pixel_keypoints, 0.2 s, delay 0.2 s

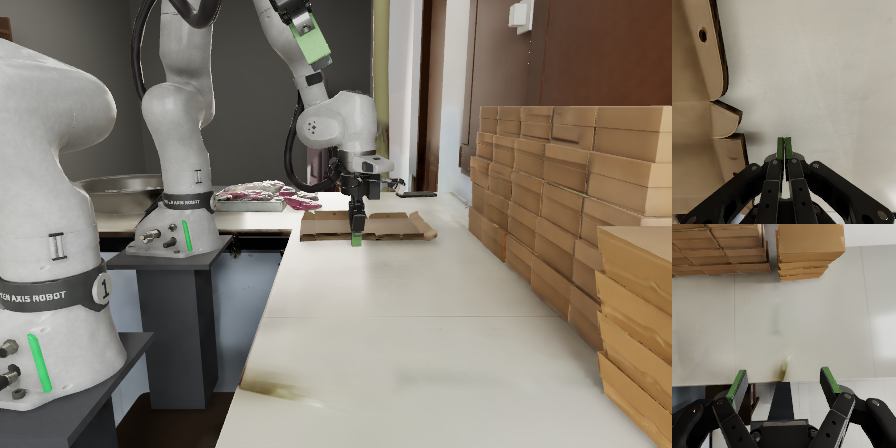R -14 -163 480, 46 86 22, -1 25 -97, 85. L 49 40 1131, 1 97 24, 6 24 -97, 0. Camera 340, 0 -97 -24

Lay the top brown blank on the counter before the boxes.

L518444523519517523518514523
